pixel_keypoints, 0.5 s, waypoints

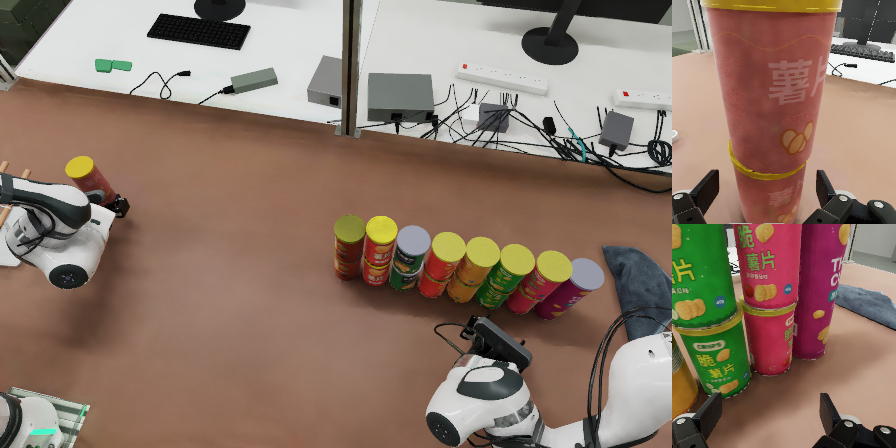R 389 243 1040, 60 -33 73, 74 58 -34, 88. L -632 -63 1220, -23 -51 83, 96 -25 12, 88. Camera 1083, 0 -50 -86

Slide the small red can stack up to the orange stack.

R649699500647633501689683499 L263499513294460514250475512
